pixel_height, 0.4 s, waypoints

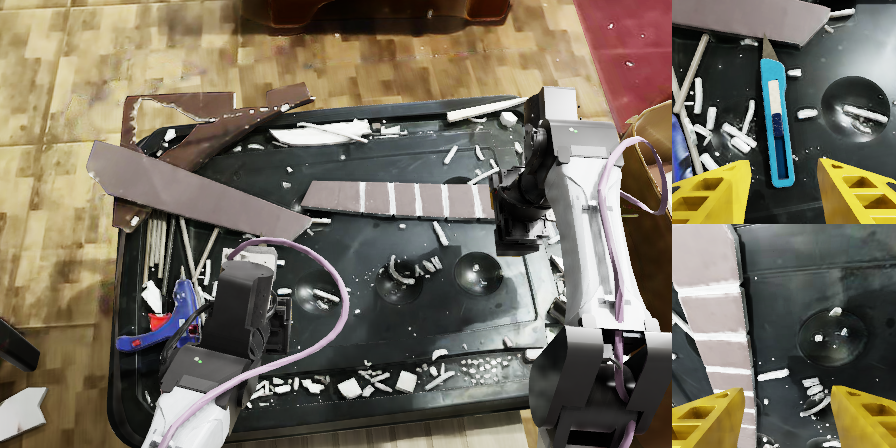R 223 771 376, -11 99 11, 1 11 -99, 52. L -119 786 261, 2 80 60, 100 1 -6, 41. Camera 866, -1 90 44, 100 2 0

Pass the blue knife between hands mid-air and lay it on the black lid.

R501224095501500500499 L257310056497488499501
